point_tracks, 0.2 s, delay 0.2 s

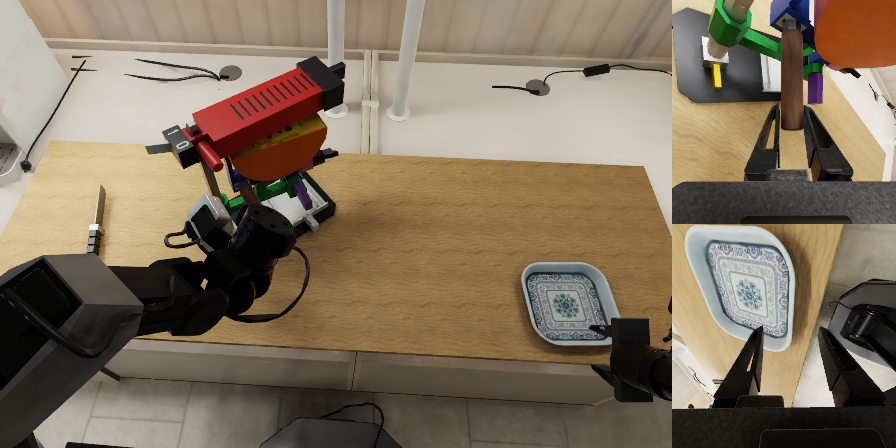R 399 189 683, -1 7 100, 0 100 -7, 48. L -108 1 685, 1 -39 92, 70 -65 -28, 20. Camera 774, 0 -53 -85
0: (653.9, 367.3, 0.563)
1: (596.8, 325.1, 0.685)
2: (598.8, 370.9, 0.680)
10: (250.8, 260.8, 0.574)
11: (274.2, 215.9, 0.679)
12: (256.9, 233.0, 0.691)

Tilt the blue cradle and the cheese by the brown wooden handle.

0: (653.7, 367.1, 0.563)
1: (596.6, 324.8, 0.686)
2: (598.6, 371.0, 0.681)
10: (266.0, 251.4, 0.581)
11: (278.8, 208.5, 0.687)
12: (263.6, 226.0, 0.696)
